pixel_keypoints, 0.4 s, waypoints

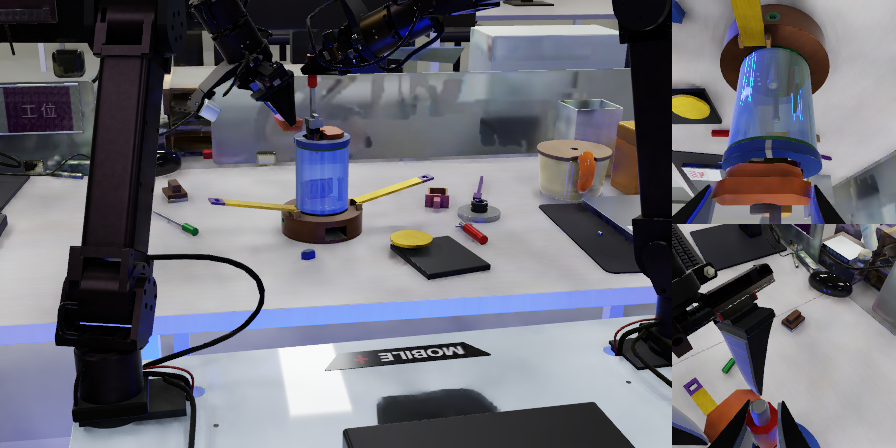R -33 -216 1156, -81 31 50, 41 -32 86, 13. L -72 -154 1157, 47 74 47, -37 -32 87, 50. Camera 437, 1 -94 -35

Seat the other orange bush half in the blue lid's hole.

R548219501473274506479271496 L404226500446331485452338516
